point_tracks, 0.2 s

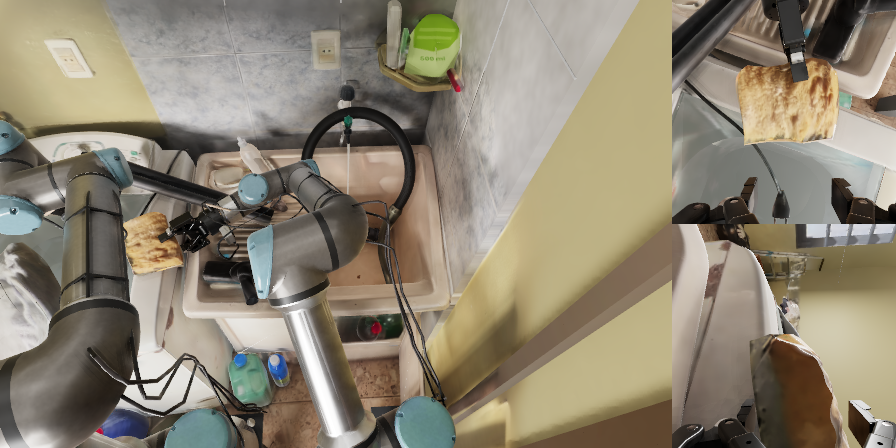R -460 62 1107, -82 52 -23, -9 -52 -85, 77. L -571 6 952, 1 49 87, 39 80 -45, 63. Camera 1067, 0 -57 -82
0: (206.6, 224.0, 1.135)
1: (174.5, 254.8, 1.148)
2: (158.8, 238.0, 1.066)
10: (61.0, 199.0, 0.847)
11: (94.0, 241.3, 0.933)
12: (89.9, 212.8, 0.971)

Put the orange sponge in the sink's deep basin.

0: (205.8, 223.2, 1.132)
1: (170.2, 250.5, 1.127)
2: (161.4, 240.9, 1.080)
10: (61.0, 199.0, 0.847)
11: (94.0, 241.2, 0.933)
12: (89.9, 212.9, 0.970)
